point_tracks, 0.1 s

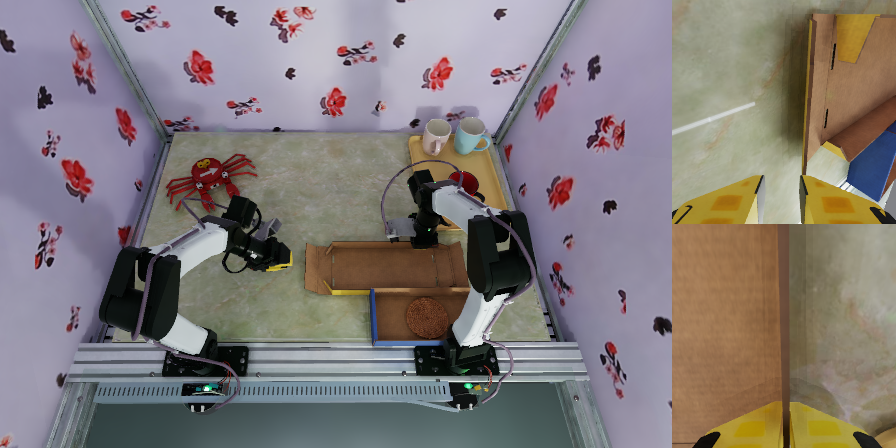R 230 53 1038, 0 50 86, -1 -86 50, 2. L -131 102 966, 68 39 62, 73 -35 -58, 18. Camera 949, 1 -51 -86
0: (427.1, 221.0, 0.934)
1: (418.6, 246.4, 1.032)
2: (417.6, 239.3, 1.044)
10: (247.9, 247.2, 0.892)
11: (290.8, 261.1, 0.955)
12: (281.3, 265.3, 0.977)

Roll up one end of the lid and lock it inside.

0: (427.0, 222.8, 0.935)
1: (418.0, 248.3, 1.032)
2: (417.0, 242.0, 1.043)
10: (247.9, 248.4, 0.902)
11: (290.7, 261.1, 0.965)
12: (281.4, 265.4, 0.988)
